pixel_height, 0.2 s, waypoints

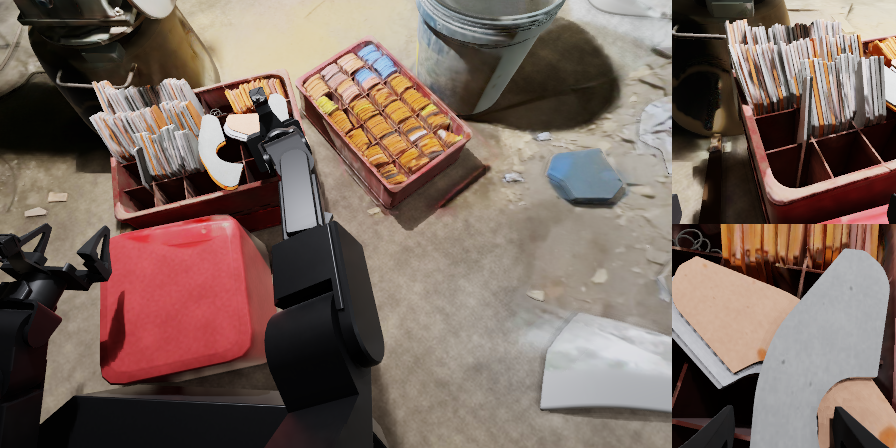R -152 650 409, -32 71 63, 90 1 44, 47. L -454 568 185, 5 32 95, 100 0 -5, 99. Camera 931, -3 95 32, 100 3 0

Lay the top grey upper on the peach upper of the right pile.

R270133304502499501501
